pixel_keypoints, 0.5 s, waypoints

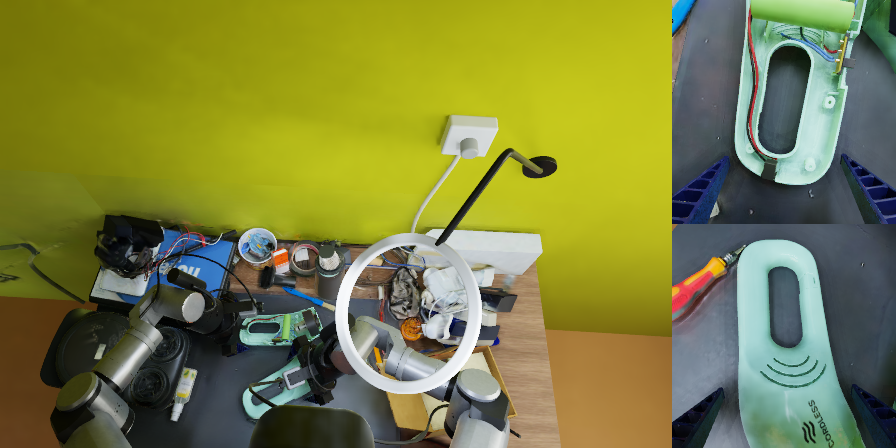R -97 390 1270, -55 51 66, -42 -85 30, 103. L -239 282 1328, 46 39 80, 15 85 -50, 94. Camera 1340, 2 -46 -89

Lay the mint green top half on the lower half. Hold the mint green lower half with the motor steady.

R487707500469755504455705496 L381643501412684505409635497
